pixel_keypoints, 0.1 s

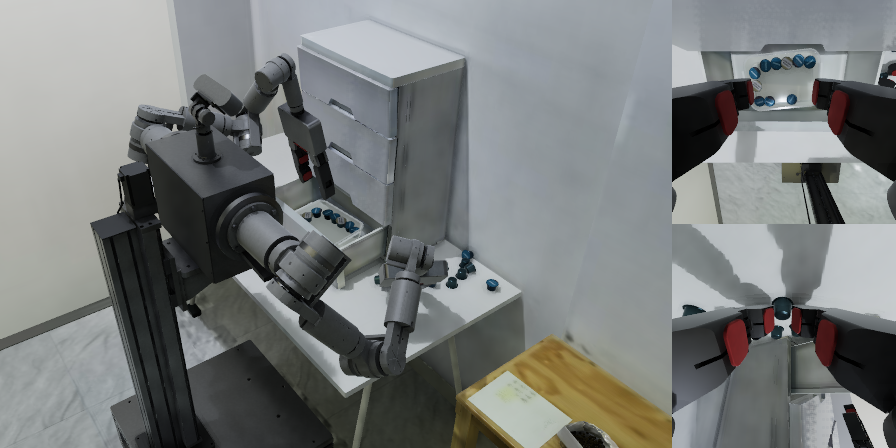R 202 192 2001, -6 24 97, -100 4 -7, 32. L -63 -128 2107, 18 72 66, 54 49 -68, 106. Camera 1316, 0 -83 -56

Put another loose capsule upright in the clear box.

R570582501570591501558592502 L473400500491456500471431500
